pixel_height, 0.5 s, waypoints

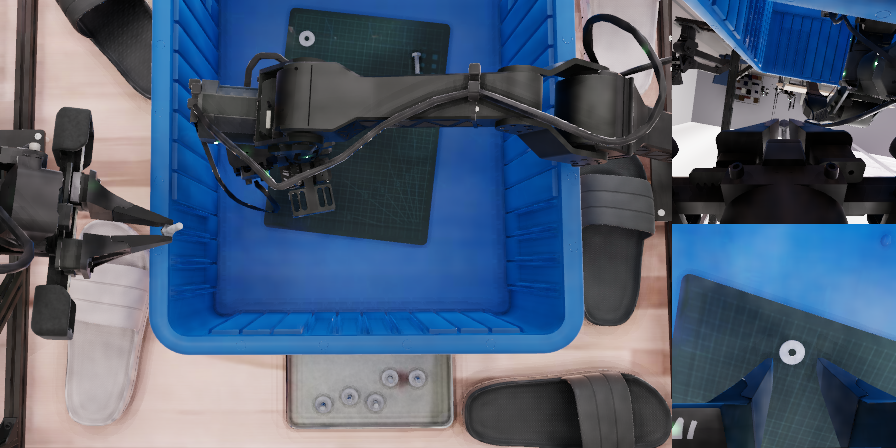R -64 819 145, -11 99 -2, -19 0 98, 31. L -164 551 30, 95 31 -6, 0 18 98, 10. Camera 861, -2 100 6, 100 2 0

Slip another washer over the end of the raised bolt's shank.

R299156022500499500501 L159231310500500500490
